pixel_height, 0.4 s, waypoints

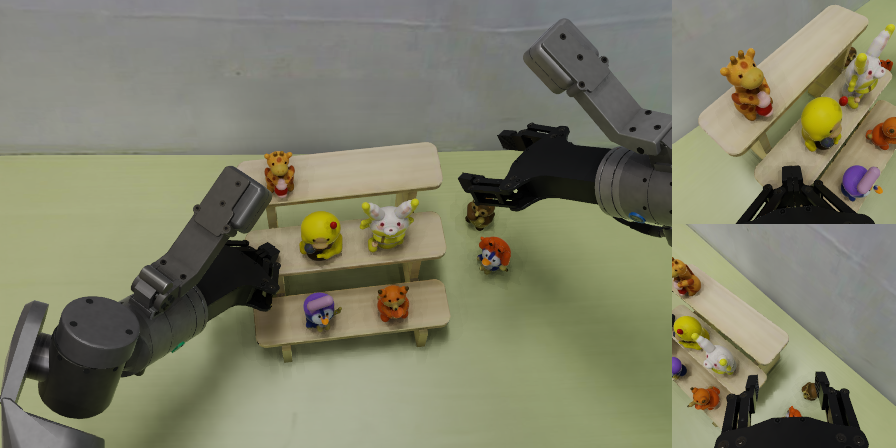R 145 709 429, -58 64 50, 66 1 75, 55. L -65 797 375, 48 61 63, 79 1 -61, 0. Camera 905, 0 89 46, 100 0 0

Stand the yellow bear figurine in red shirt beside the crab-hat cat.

R391152211502456500499 L269257104499500500500
